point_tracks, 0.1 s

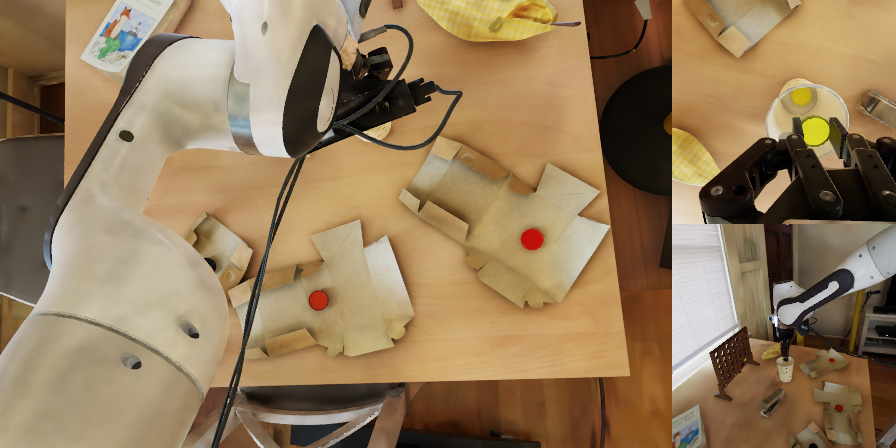R 22 -166 751, 25 10 96, -92 34 20, 30. Camera 848, -24 -12 -96
0: (329.1, 67.2, 0.635)
1: (369.9, 93.4, 0.746)
2: (335.2, 107.8, 0.756)

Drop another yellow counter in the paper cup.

0: (331.6, 61.3, 0.635)
1: (360.7, 94.3, 0.749)
2: (346.8, 99.9, 0.752)
